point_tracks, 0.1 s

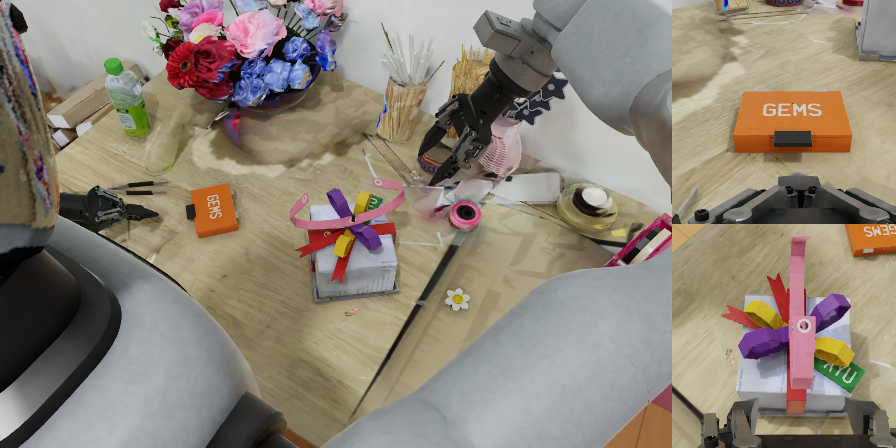R 141 -88 796, -49 58 65, -15 -80 59, 61. L -357 -20 1014, 85 8 52, 28 77 -57, 0. Camera 848, 0 -59 -81
0: (479.9, 110.5, 0.718)
1: (434.4, 186.4, 0.773)
2: (420.8, 147.8, 0.820)
10: (86.5, 208.1, 0.952)
11: (154.3, 217.8, 1.009)
12: (153.5, 210.1, 1.020)

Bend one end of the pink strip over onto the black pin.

0: (472.0, 111.4, 0.719)
1: (426.1, 184.7, 0.776)
2: (414.7, 150.9, 0.818)
10: (86.6, 208.1, 0.952)
11: (154.4, 217.9, 1.008)
12: (153.6, 210.1, 1.020)
